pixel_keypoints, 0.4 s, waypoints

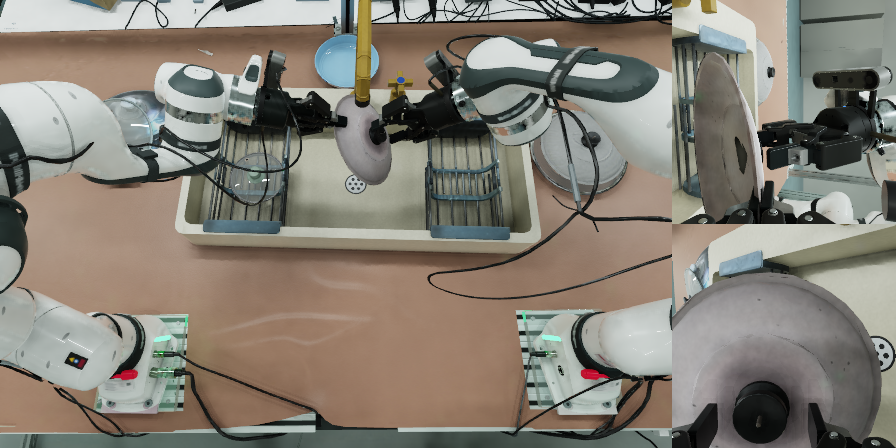R 104 -200 870, -75 20 63, 66 27 71, 67. L 10 -212 829, 96 13 24, 27 -30 -91, 4. Camera 1035, -2 -32 -95

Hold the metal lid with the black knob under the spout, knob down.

R629315443563335449583360447 L437327480496347489492354482
